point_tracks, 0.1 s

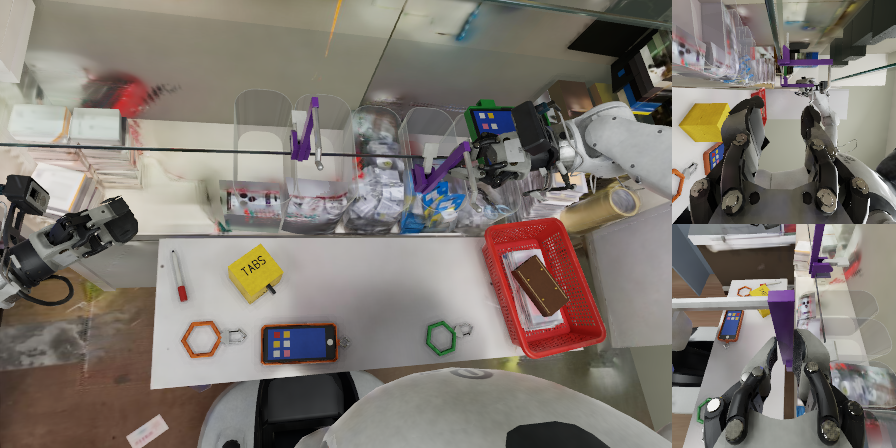R 190 -95 667, -98 15 10, -10 -93 36, 16. L -314 -17 603, 76 -52 39, 22 -35 -91, 36. Camera 855, 22 -35 -91
0: (528.4, 153.8, 0.655)
1: (454.7, 175.6, 0.661)
2: (450.2, 156.3, 0.674)
10: (38.1, 257.7, 0.557)
11: (117.8, 205.1, 0.578)
12: (127.4, 219.4, 0.629)

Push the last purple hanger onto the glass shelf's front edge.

0: (528.8, 147.1, 0.653)
1: (453.9, 164.6, 0.661)
2: (451.4, 153.9, 0.668)
10: (38.0, 257.7, 0.557)
11: (117.6, 204.9, 0.577)
12: (127.4, 219.4, 0.629)
